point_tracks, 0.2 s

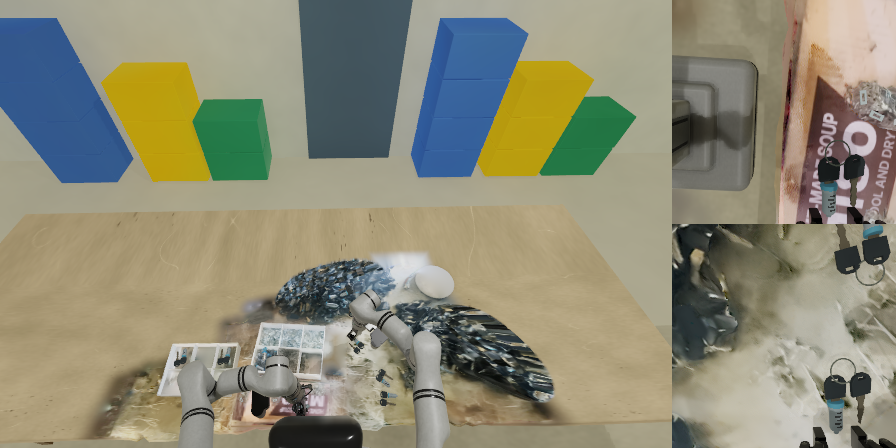R 76 416 1197, -3 57 82, -74 54 -41, 25. L -102 580 1022, 13 66 73, -11 -73 68, 25. Camera 1208, 1 -68 -73
0: (359.3, 324.7, 1.098)
1: (360.6, 330.6, 1.206)
2: (352.0, 338.8, 1.188)
10: (295.7, 394.5, 0.933)
11: (304.0, 397.0, 1.037)
12: (304.5, 412.6, 1.006)

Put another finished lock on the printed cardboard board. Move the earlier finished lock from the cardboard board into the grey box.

0: (359.2, 326.2, 1.108)
1: (360.7, 332.4, 1.215)
2: (352.2, 340.5, 1.196)
10: (296.0, 396.2, 0.941)
11: (304.2, 398.3, 1.045)
12: (304.6, 414.0, 1.014)
